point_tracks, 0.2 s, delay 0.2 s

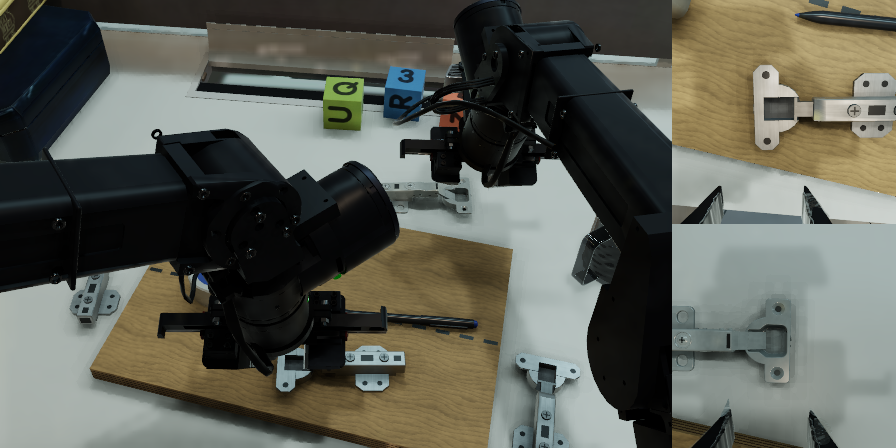R 151 -49 784, 0 32 95, 100 4 -2, 35. L -47 113 604, 1 48 88, 100 1 -1, 37. Camera 613, 0 -69 -73
0: (495.7, 131.5, 0.670)
1: (447.6, 178.7, 0.785)
2: (498.1, 180.5, 0.784)
10: (267.8, 302.7, 0.498)
11: (314.3, 357.2, 0.603)
12: (247.2, 356.7, 0.604)

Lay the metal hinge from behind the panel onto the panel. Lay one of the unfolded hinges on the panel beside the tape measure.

0: (485.3, 161.9, 0.712)
1: (441.2, 202.3, 0.826)
2: (489.4, 204.3, 0.825)
10: (274.9, 335.3, 0.537)
11: (316.0, 381.3, 0.642)
12: (254.1, 381.2, 0.643)
